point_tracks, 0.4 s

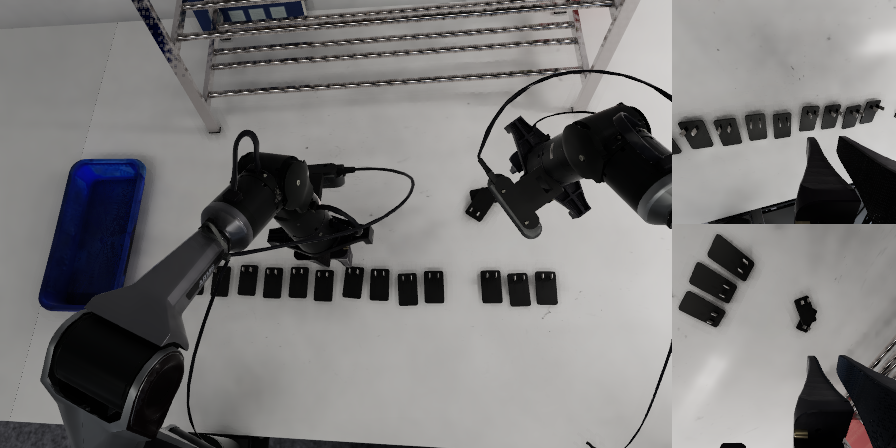R 263 -65 754, -1 8 100, -59 -81 6, 26. L 1 47 785, 33 45 83, 94 -4 -35, 26. Camera 823, -14 -39 -91
0: (562.9, 160.3, 0.634)
1: (536.1, 190.9, 0.752)
2: (515.8, 164.0, 0.755)
10: (305.8, 218.6, 0.685)
11: (352.1, 256.1, 0.777)
12: (322.0, 256.8, 0.793)

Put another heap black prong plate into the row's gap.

0: (465.6, 188.9, 0.687)
1: (490.6, 211.8, 0.791)
2: (459.3, 190.4, 0.809)
10: (255.0, 217.3, 0.696)
11: (306.5, 253.9, 0.788)
12: (277.2, 254.6, 0.804)
